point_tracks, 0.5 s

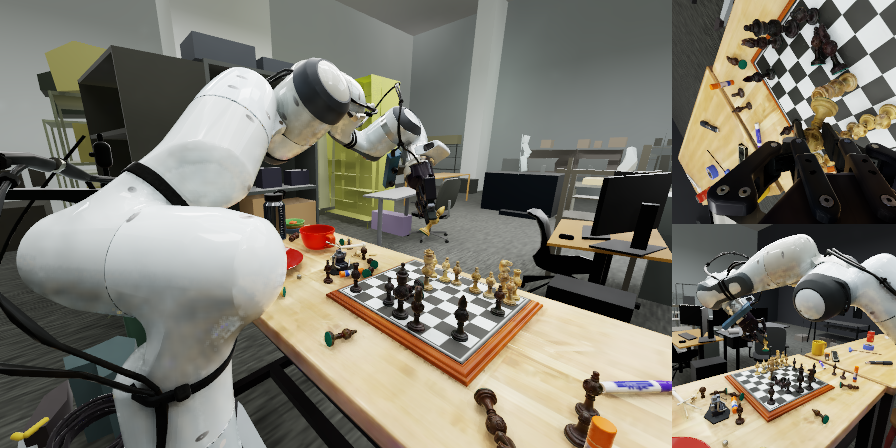R 247 -16 722, 6 88 -47, 9 47 88, 24. Camera 370, 0 -97 -25
0: (421.3, 181.1, 0.778)
1: (432.5, 213.8, 0.702)
2: (428.8, 222.1, 0.741)

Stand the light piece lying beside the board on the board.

0: (441.6, 181.8, 0.771)
1: (460.8, 214.7, 0.699)
2: (462.0, 217.9, 0.715)
